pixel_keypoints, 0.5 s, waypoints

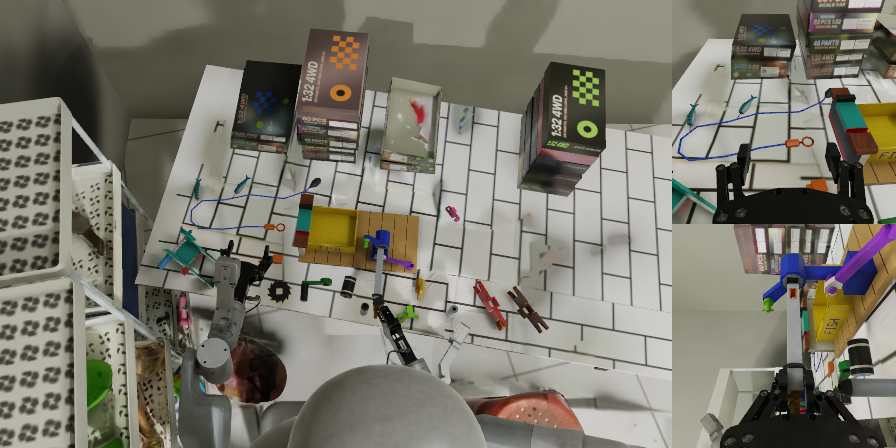R 91 169 1154, -44 -83 35, 1 38 92, 14. L -186 55 1175, 14 -78 61, 99 14 -4, 69. Camera 1236, 2 -38 -93

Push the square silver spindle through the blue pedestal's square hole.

R572690505545611510544615499
